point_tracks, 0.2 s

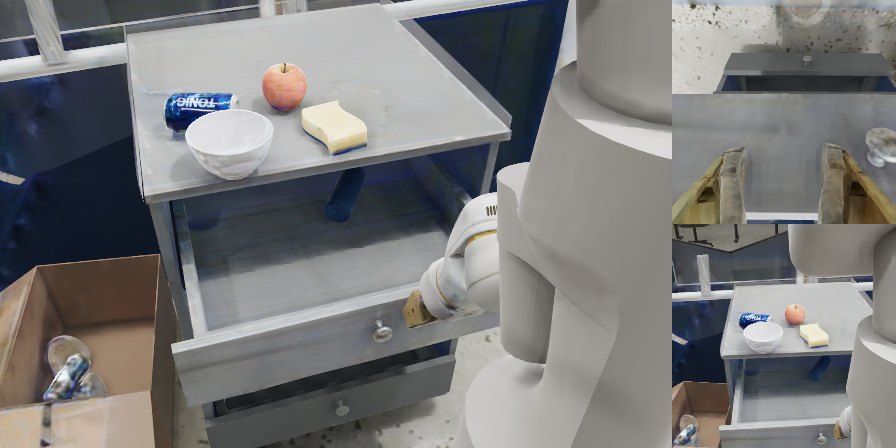R 143 135 890, -13 41 90, -95 20 -23, 56. Camera 514, 0 -76 -64
0: (455.2, 288.6, 0.781)
1: (453.0, 307.1, 0.898)
2: (407.3, 318.8, 0.881)

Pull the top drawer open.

0: (445.1, 274.7, 0.804)
1: (442.9, 292.8, 0.922)
2: (398.7, 303.6, 0.904)
